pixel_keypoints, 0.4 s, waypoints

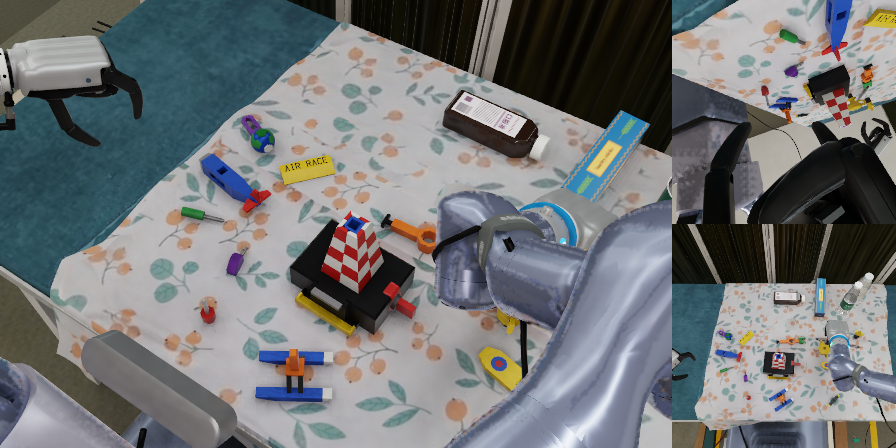R 234 38 824, -35 36 86, 67 -55 50, 22, tips -36 73 128, -36 117 134, -33 84 80, -50 84 71, -68 90 65. L -282 -126 888, 54 80 26, 81 -58 10, 53, tips 47 54 130, 50 126 138, 39 83 80, 54 84 68, 70 91 59. Camera 822, 0 -57 -82

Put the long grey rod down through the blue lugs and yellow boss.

R789548599724621584738598581 L221233500308327500256380499t500500500i500500500m500500500
